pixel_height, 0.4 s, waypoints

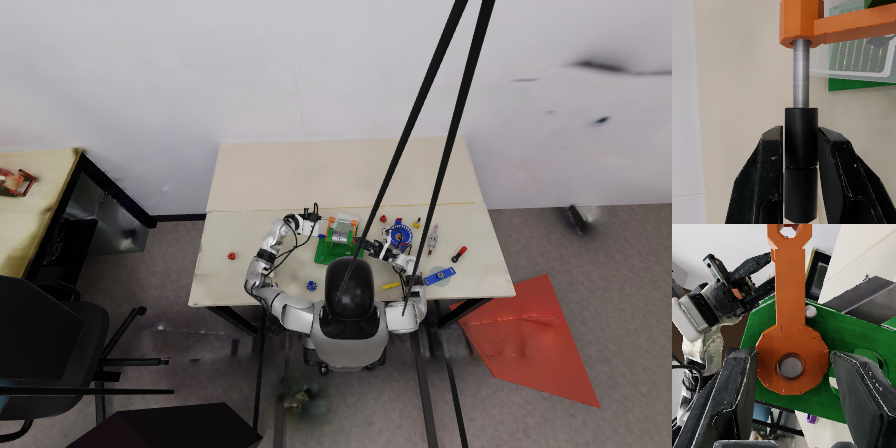R 61 984 484, -90 -9 42, 6 95 32, 38. L -86 961 568, 62 56 55, -11 75 -65, 16. Camera 1119, -1 87 49, 100 1 0

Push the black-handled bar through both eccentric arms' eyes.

R355240135500500500462 L320218163502503499484
